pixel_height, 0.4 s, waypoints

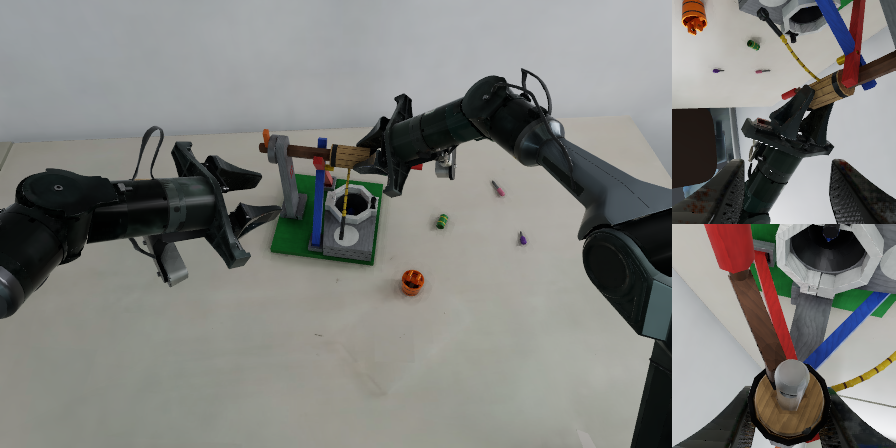R 46 531 491, -67 69 27, -15 24 -96, 36. L -94 434 336, 68 53 50, -50 -16 85, 48. Camera 714, 0 83 56, 100 0 0

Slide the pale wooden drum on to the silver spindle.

R364158183500500500511 L259198280500500500501
